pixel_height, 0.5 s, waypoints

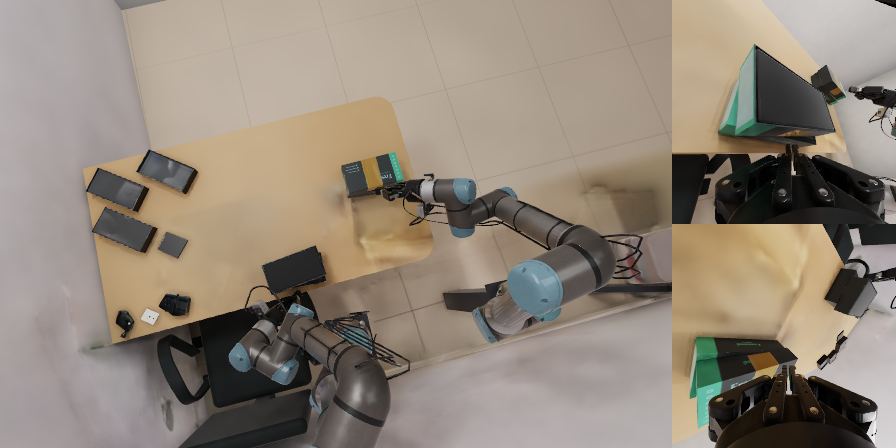R 156 1296 353, -77 61 17, -60 -61 -52, 7. L -127 1378 0, 48 64 60, 72 -68 14, 5. Camera 1441, 0 98 18, 100 0 0

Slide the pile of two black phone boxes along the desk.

R380190146500500500499 L297288033500500500501
